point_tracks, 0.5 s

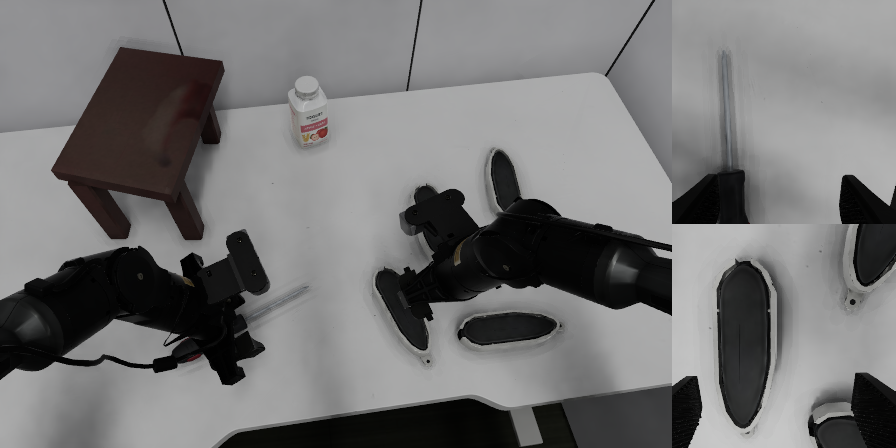R 129 80 642, -15 30 94, 90 -34 26, 78. L -115 127 622, 37 34 86, 42 76 -49, 62. Camera 693, 0 -52 -86
0: (474.1, 264.9, 0.529)
1: (403.0, 300.2, 0.629)
2: (467.1, 271.9, 0.655)
10: (183.7, 306.5, 0.518)
11: (255.7, 354.7, 0.602)
12: (233.9, 298.1, 0.642)

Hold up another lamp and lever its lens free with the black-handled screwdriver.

0: (434.8, 268.9, 0.549)
1: (374.9, 303.2, 0.651)
2: (439.1, 274.6, 0.673)
10: (126.9, 322.8, 0.521)
11: (209.7, 360.7, 0.609)
12: (184.3, 307.3, 0.645)
